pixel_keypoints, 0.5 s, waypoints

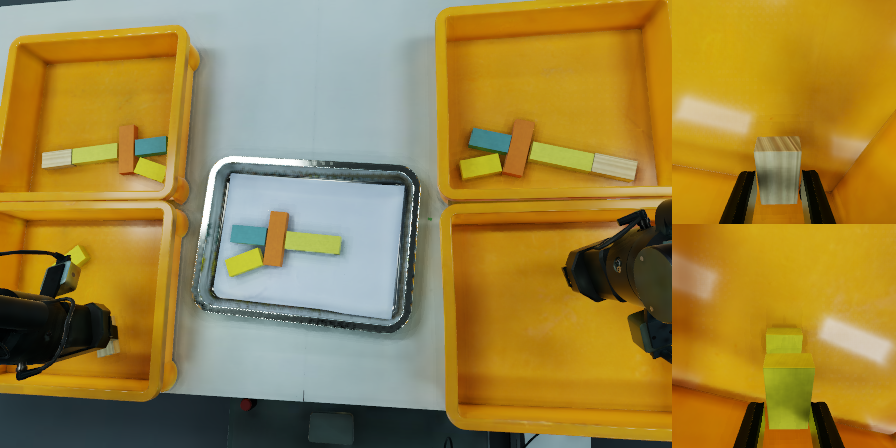R 353 52 617, 10 4 99, -93 37 8, 28. L -370 177 711, 19 30 94, 95 -29 -10, 29. Camera 720, -15 -17 -97

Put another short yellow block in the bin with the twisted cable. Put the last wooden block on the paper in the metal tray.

R797464423750472440736484436 L262611398327620417316632411
